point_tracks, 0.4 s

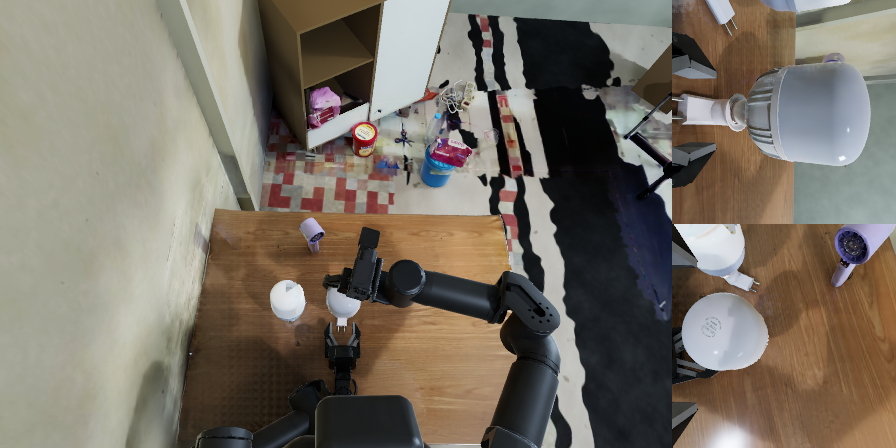R 35 183 1132, -14 38 91, 96 28 3, 106. L 18 301 1261, 0 -73 68, 100 1 1, 61. Camera 1305, 1 -44 -90
0: (357.7, 281.5, 1.022)
1: (326.1, 286.7, 1.130)
2: (372.1, 299.8, 1.134)
10: (342.5, 365.5, 1.179)
11: (356.0, 326.6, 1.261)
12: (328.5, 326.3, 1.261)

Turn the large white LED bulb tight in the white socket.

0: (362.5, 281.5, 1.011)
1: (328.1, 285.4, 1.116)
2: (374.1, 299.3, 1.126)
10: (342.7, 367.4, 1.171)
11: (356.7, 328.1, 1.253)
12: (328.7, 327.7, 1.253)
